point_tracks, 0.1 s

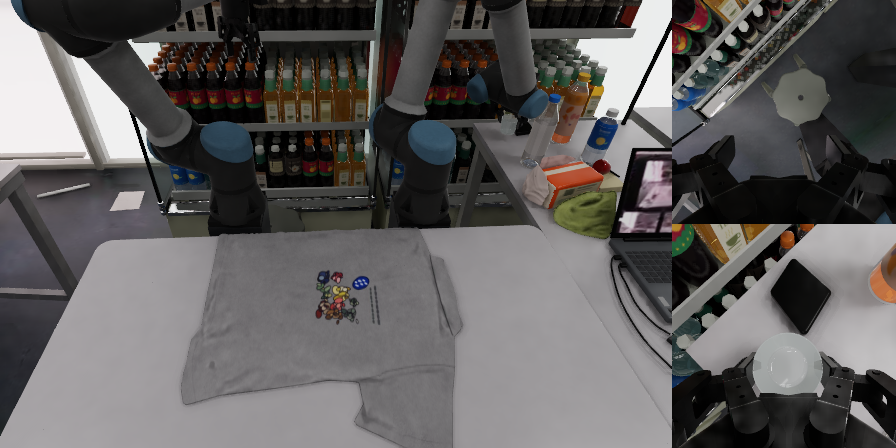R 585 -344 1442, 28 49 83, 74 44 -51, 52. L -270 -477 1222, -1 78 62, 78 40 -49, 85. Camera 738, 1 -76 -65
0: (512.2, 95.2, 1.343)
1: (500.2, 118.2, 1.460)
2: (520.4, 125.0, 1.423)
10: (235.4, 10.6, 1.147)
11: (253.7, 60.5, 1.196)
12: (229.1, 52.9, 1.247)

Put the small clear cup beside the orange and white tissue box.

0: (512.5, 92.0, 1.332)
1: (502.6, 116.2, 1.445)
2: (518.1, 121.4, 1.417)
